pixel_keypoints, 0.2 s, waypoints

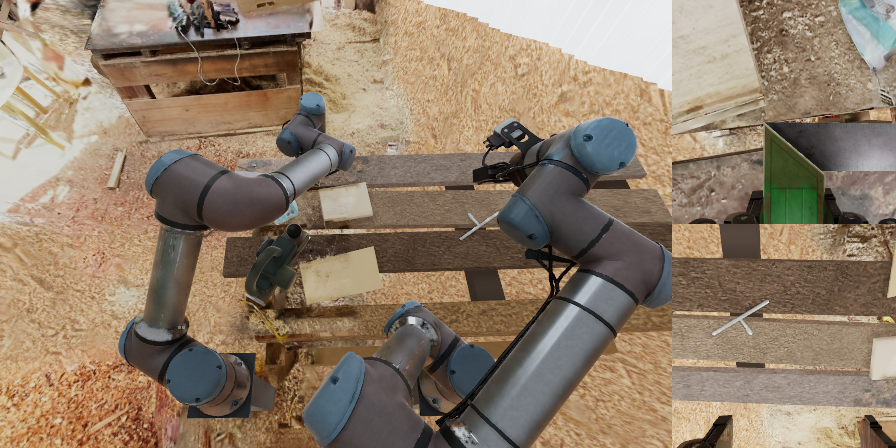R 358 -101 775, 0 0 100, -100 4 0, 87. L -73 -194 1283, -1 50 87, -99 -11 4, 42. Camera 1066, 1 -49 -87

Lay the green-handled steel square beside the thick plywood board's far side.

R691418500688430500636433500 L478378481477413482482414483
